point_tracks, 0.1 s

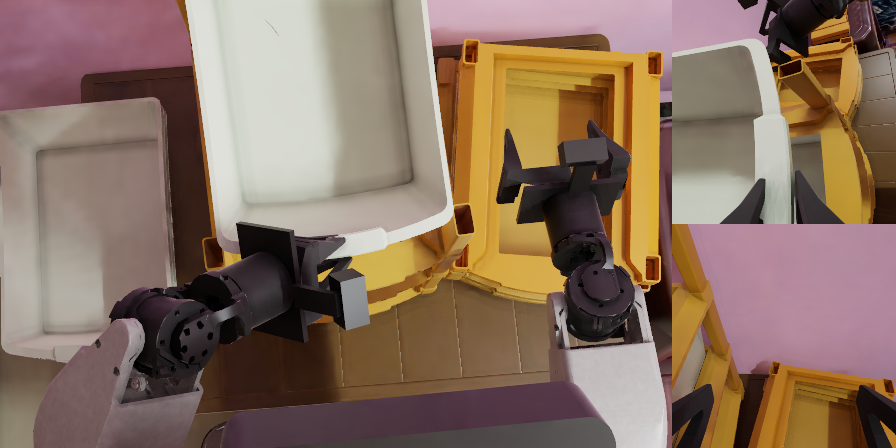R 237 -97 1130, -11 -84 53, 99 -10 4, 89. L 1 25 955, 65 -29 70, 11 95 29, 17. Camera 1482, 0 -19 -98
0: (575.1, 227.9, 1.067)
1: (501.5, 141.0, 1.128)
2: (598.8, 131.3, 1.132)
10: (245.0, 294.5, 0.871)
11: (339.1, 269.8, 0.960)
12: (334.7, 232.1, 0.949)

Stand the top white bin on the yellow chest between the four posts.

0: (575.3, 227.9, 1.067)
1: (501.6, 141.0, 1.128)
2: (599.0, 131.3, 1.132)
10: (249.1, 286.0, 0.888)
11: (340.4, 261.7, 0.977)
12: (337.9, 241.5, 0.973)
